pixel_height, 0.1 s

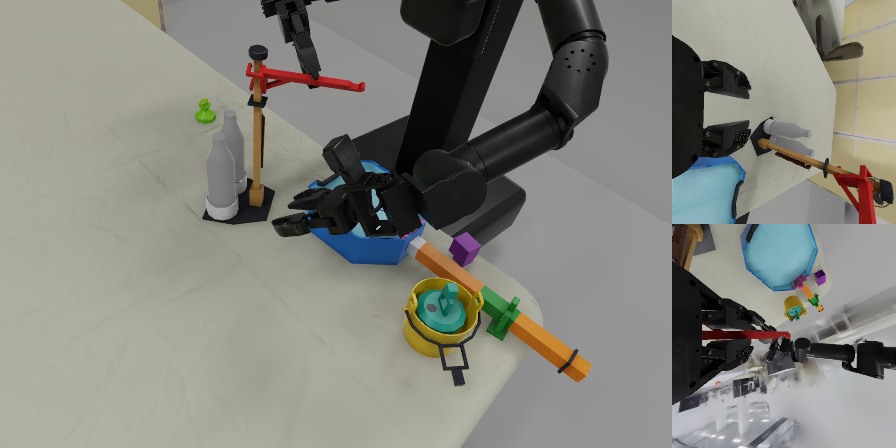R 21 486 841, 38 37 -85, -14 -88 -45, 16. L -10 674 659, -72 57 39, 47 0 88, 42. Camera 865, 9 72 69, 99 -13 0

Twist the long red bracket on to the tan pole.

R315076376482500502484 L286213191500500500501
